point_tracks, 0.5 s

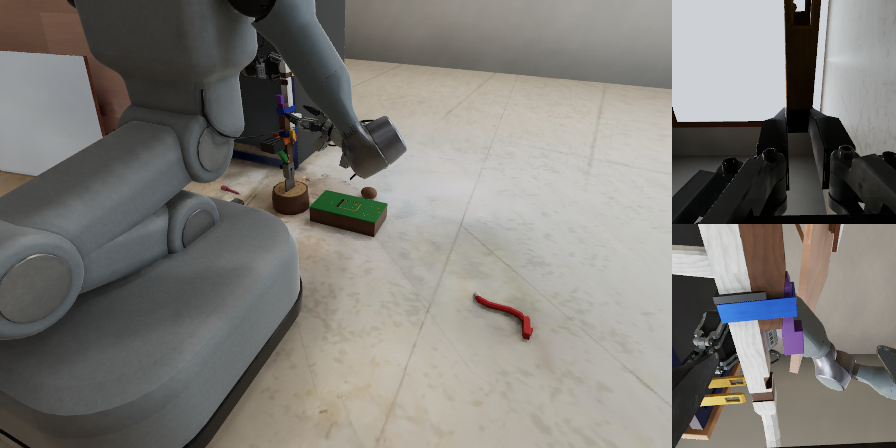R -131 -353 1225, -82 -49 29, -52 43 -74, 101. L -112 -508 1297, 96 14 -25, 1 84 54, 14. Camera 755, 0 -83 -56
0: (325.4, 125.7, 1.190)
1: (304.8, 105.4, 1.270)
2: (281.5, 114.0, 1.180)
10: (268.3, 67.1, 1.327)
11: (302.2, 74.2, 1.307)
12: (301.6, 63.3, 1.288)

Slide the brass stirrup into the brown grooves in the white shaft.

0: (325.4, 125.6, 1.190)
1: (304.9, 105.3, 1.270)
2: (281.6, 114.0, 1.180)
10: (266.7, 67.1, 1.321)
11: (300.6, 72.0, 1.296)
12: (300.2, 65.5, 1.285)
